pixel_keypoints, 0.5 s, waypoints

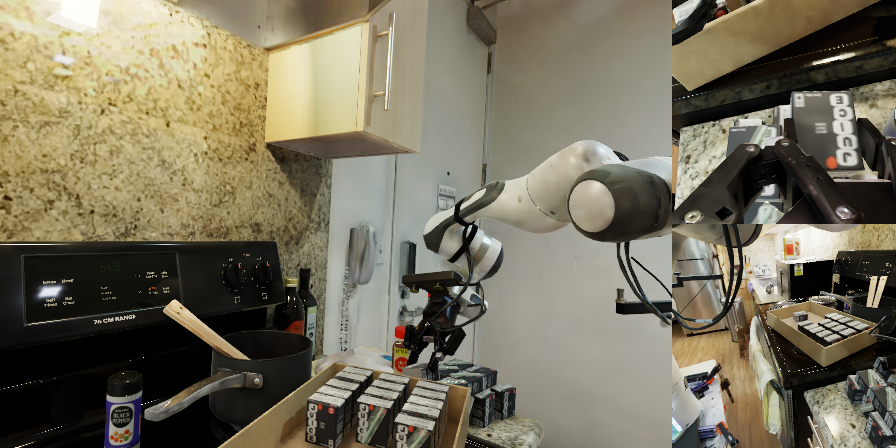R 176 290 837, -45 66 -60, -69 17 70, 48. Camera 325, 5 -100 0

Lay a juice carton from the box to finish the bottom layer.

R608645503603717511580713502
